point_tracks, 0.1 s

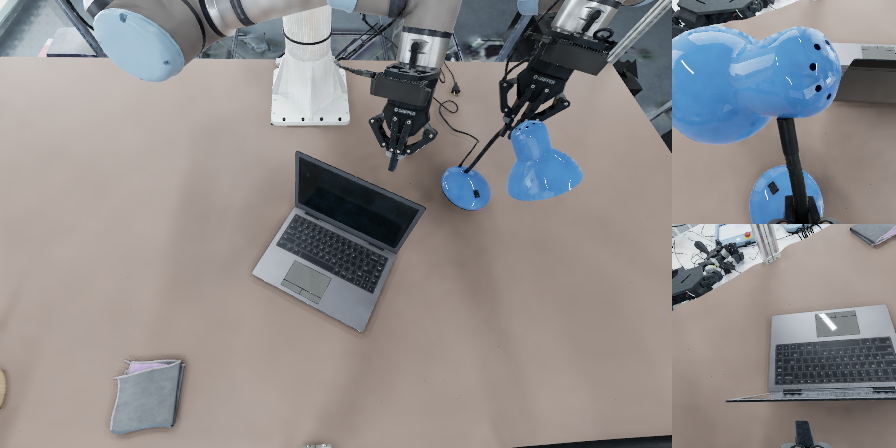R 114 -118 557, -11 79 60, -89 -35 31, 0. L 361 -194 586, -21 73 65, -92 -37 13, 13. Camera 704, 5 -42 -91
0: (409.2, 100.4, 0.485)
1: (398.1, 165.8, 0.554)
2: (388.5, 162.9, 0.560)
10: (549.4, 68.7, 0.508)
11: (501.0, 128.7, 0.588)
12: (517.0, 134.0, 0.584)

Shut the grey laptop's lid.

0: (404.7, 113.5, 0.508)
1: (394.5, 174.8, 0.576)
2: (385.3, 171.9, 0.582)
10: (549.3, 68.8, 0.508)
11: (504.2, 129.9, 0.588)
12: (513.8, 133.0, 0.585)
